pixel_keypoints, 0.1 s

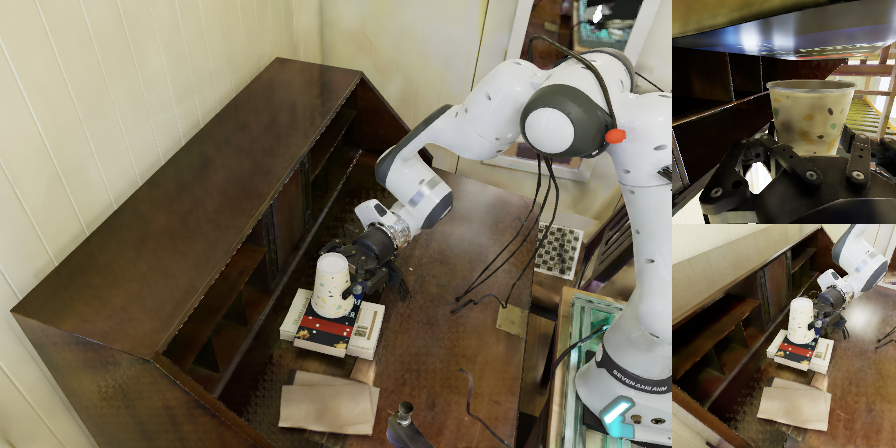R -14 121 1018, -67 51 -55, 75 44 -50, 76. Camera 901, 0 -74 -67

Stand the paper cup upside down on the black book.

R530544499476575498509610501
